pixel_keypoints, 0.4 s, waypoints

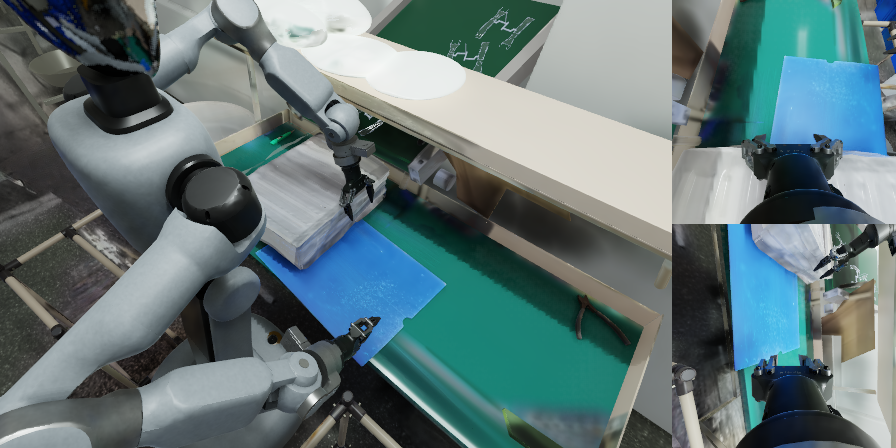R 90 247 859, 57 -11 81, 43 -81 -41, 45. L 84 -38 1104, 26 79 56, -63 57 -52, 102. Camera 912, 1 -67 -75

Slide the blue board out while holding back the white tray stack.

R467734494505701469511682455 L518433500515499500538466500
